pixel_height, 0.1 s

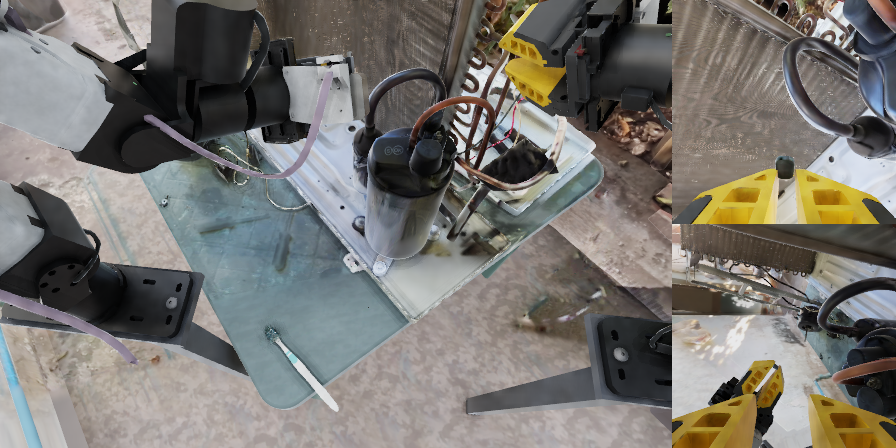R 155 281 318, -65 40 64, 41 90 -15, 26. L -30 350 359, 63 48 61, 7 75 -66, 7. Camera 722, -6 89 45, 100 7 0

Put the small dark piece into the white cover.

R502057448493506516499 L344072406516514496497
